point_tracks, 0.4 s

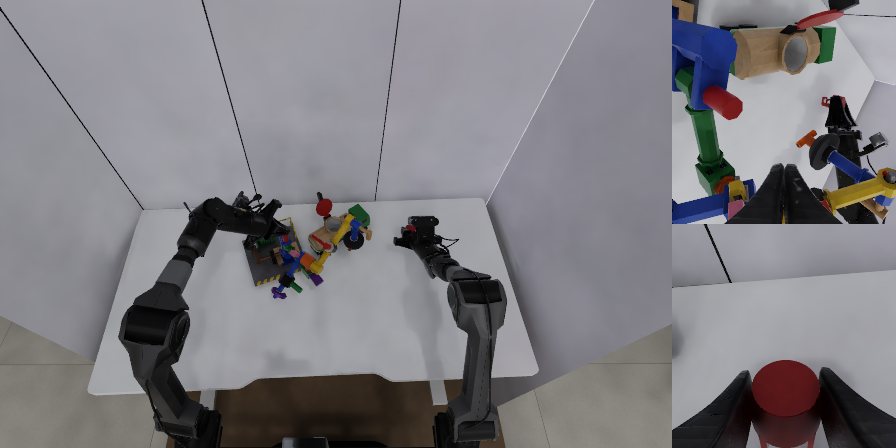R 231 20 1196, -17 -39 91, 99 -3 17, 35. L -134 14 979, 64 16 75, 56 -76 -32, 0. Camera 1071, -1 -56 -83
0: (424.4, 247.6, 1.087)
1: (401.5, 230.8, 1.191)
2: (418.4, 230.2, 1.201)
10: (245.1, 221.8, 0.889)
11: (285.7, 226.4, 0.975)
12: (281.7, 232.4, 0.982)

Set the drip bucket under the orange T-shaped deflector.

0: (424.4, 253.0, 1.042)
1: (409.0, 241.1, 1.158)
2: (415.1, 242.9, 1.161)
10: (245.0, 221.8, 0.889)
11: (285.6, 226.4, 0.976)
12: (281.6, 232.4, 0.982)
